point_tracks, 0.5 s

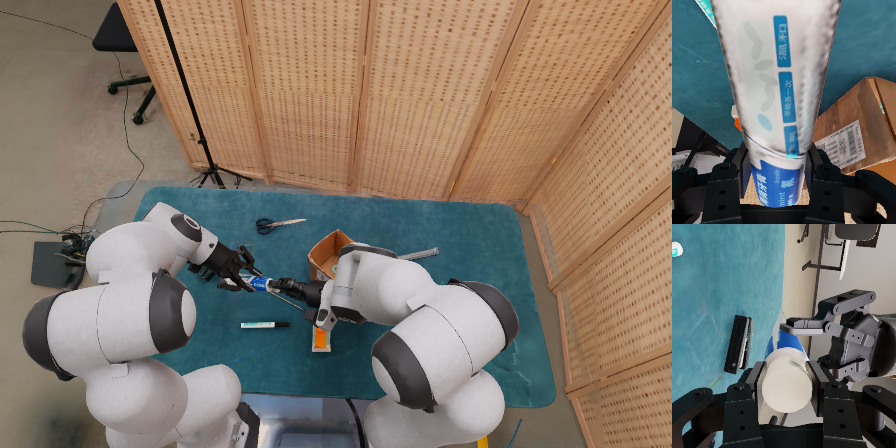R -163 173 1140, -91 -9 40, -31 -48 -82, 29. L -233 159 1161, 68 57 47, 31 -80 52, 35. Camera 1245, 2 -54 -84
0: (315.7, 293.9, 1.092)
1: (280.7, 289.8, 1.160)
2: (273.1, 283.6, 1.120)
10: (218.5, 258.1, 1.104)
11: (257.1, 272.4, 1.175)
12: (249.0, 289.4, 1.146)

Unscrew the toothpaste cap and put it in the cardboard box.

0: (316.4, 293.2, 1.092)
1: (279.6, 284.6, 1.149)
2: (275.7, 287.9, 1.131)
10: (218.8, 258.9, 1.104)
11: (254.8, 278.6, 1.165)
12: (251.8, 284.8, 1.155)
